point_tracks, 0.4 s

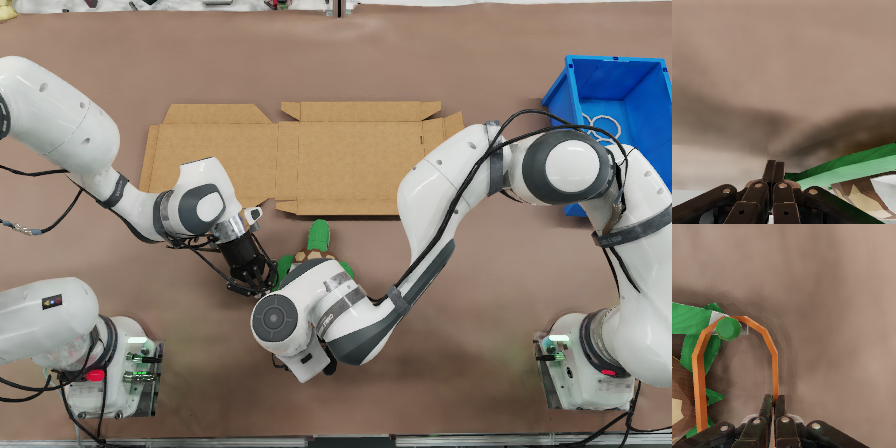R -80 263 964, 3 36 93, -14 93 -35, 4. L -162 175 1018, 36 86 35, 88 -44 17, 0. Camera 1036, 0 -36 -93
0: (293.0, 337.5, 0.852)
1: (300.6, 338.3, 0.968)
2: (298.8, 349.3, 0.960)
10: (243.7, 256.3, 0.976)
11: (270.2, 297.5, 1.020)
12: (262.4, 301.6, 1.016)

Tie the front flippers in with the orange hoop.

0: (295.5, 337.9, 0.854)
1: (302.6, 339.6, 0.970)
2: (301.1, 348.9, 0.963)
10: (238.5, 251.3, 0.980)
11: (264.9, 292.6, 1.025)
12: (257.1, 296.5, 1.022)
